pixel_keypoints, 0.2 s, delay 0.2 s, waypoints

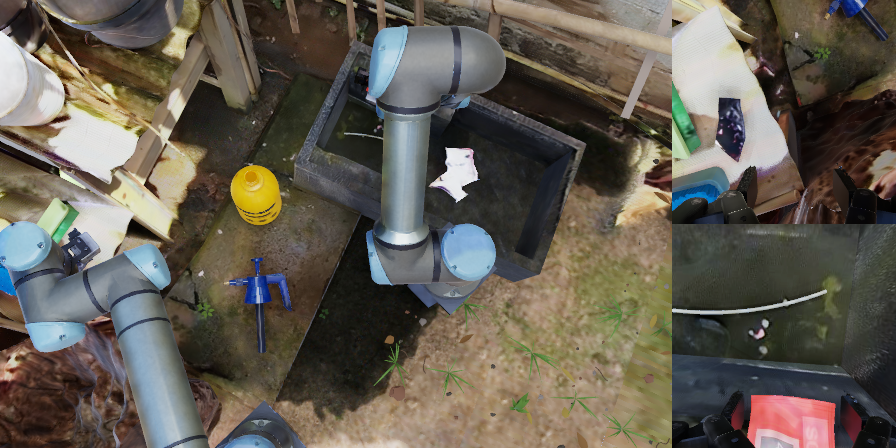R 118 -374 1705, -5 13 99, -93 -36 0, 79. L -523 130 1191, -16 32 94, 68 72 -13, 64. Camera 1727, 0 -23 -97

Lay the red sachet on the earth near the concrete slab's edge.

R546282497557314498525296497 L223576500254622500225572500
